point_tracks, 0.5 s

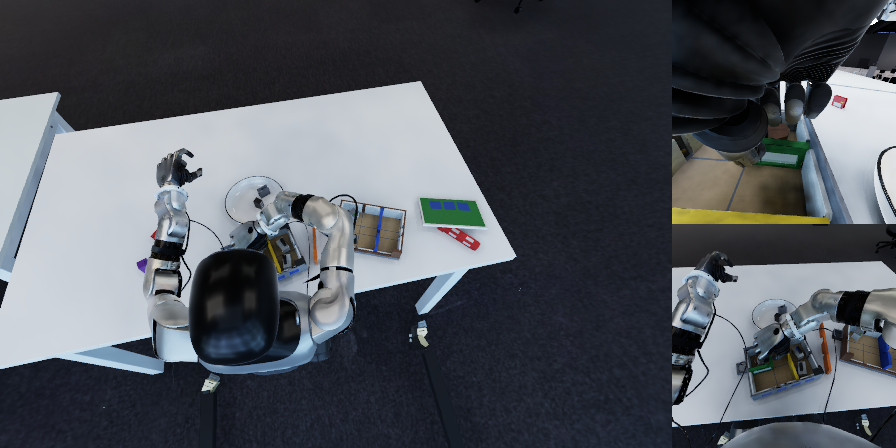R -227 89 857, 0 54 84, 91 -35 22, 7, tips -9 -86 129, -10 -106 128, 0 -81 80, 14 -82 76, 29 -85 72. L -377 -161 847, 39 -31 87, -53 -85 -6, 34, tips -8 69 135, -10 116 133, 0 80 80, 14 84 74, 31 84 74. Camera 831, 0 -50 -87
0: (240.8, 234.3, 0.756)
1: (247.1, 258.7, 0.854)
2: (256.9, 255.0, 0.861)
3: (-0.009, -0.086, 0.129)
4: (-0.010, -0.106, 0.128)
5: (0.000, -0.081, 0.080)
6: (0.014, -0.082, 0.076)
7: (0.029, -0.085, 0.072)
10: (155.3, 170.9, 0.743)
11: (189.5, 155.0, 0.845)
12: (200.7, 172.3, 0.848)
13: (-0.008, 0.069, 0.135)
14: (-0.010, 0.116, 0.133)
15: (0.000, 0.080, 0.080)
16: (0.014, 0.084, 0.074)
17: (0.031, 0.084, 0.074)

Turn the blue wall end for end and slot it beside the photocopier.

0: (241.8, 234.2, 0.759)
1: (245.7, 259.4, 0.856)
2: (260.2, 253.8, 0.865)
3: (-0.010, -0.083, 0.131)
4: (-0.011, -0.111, 0.130)
10: (155.4, 170.9, 0.743)
11: (189.3, 154.5, 0.845)
12: (201.2, 172.9, 0.849)
13: (-0.007, 0.070, 0.135)
15: (0.000, 0.080, 0.079)
